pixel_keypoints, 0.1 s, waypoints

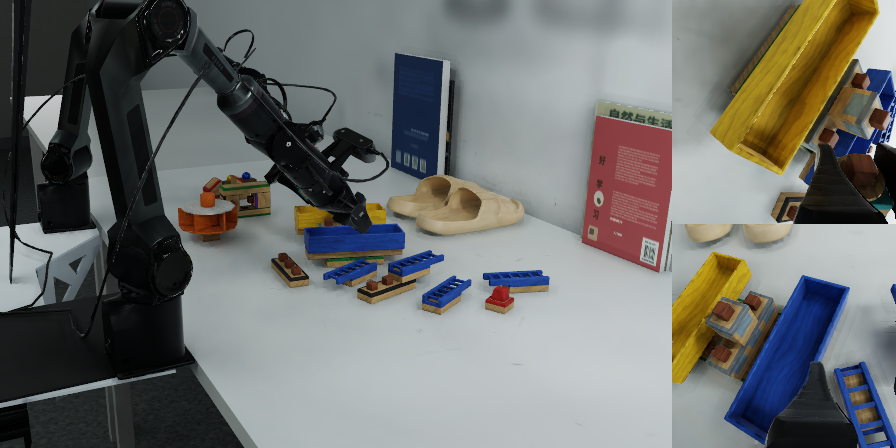R 28 -10 1188, 50 51 69, 58 39 -71, 47. L -36 -57 1335, 55 83 -11, 62 -49 -61, 30. Camera 451, 1 -95 -30

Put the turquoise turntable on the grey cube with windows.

R510425488529496484560516480 L450362492497435505491443493
